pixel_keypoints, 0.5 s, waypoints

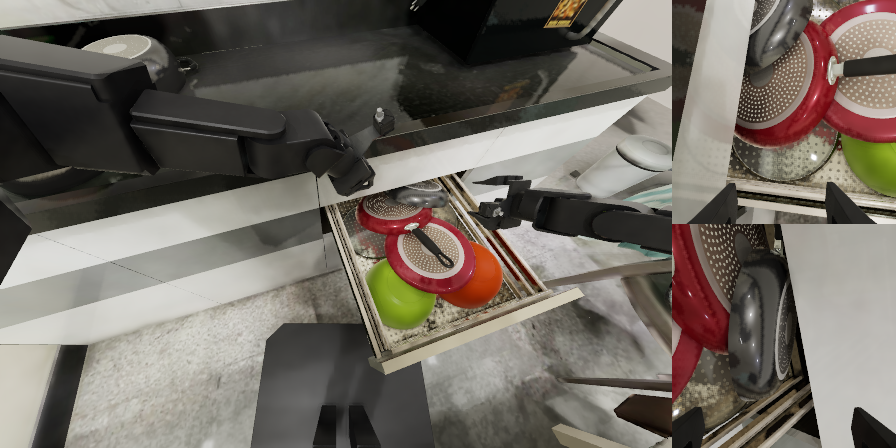R 347 -64 527, -40 -27 88, -1 -96 -29, 72. L 56 -98 439, 54 10 83, 41 83 -37, 43. Base. Camera 323, 0 -50 -87

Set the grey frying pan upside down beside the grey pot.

R659486802618491748624447743 L526445811553479748541447741
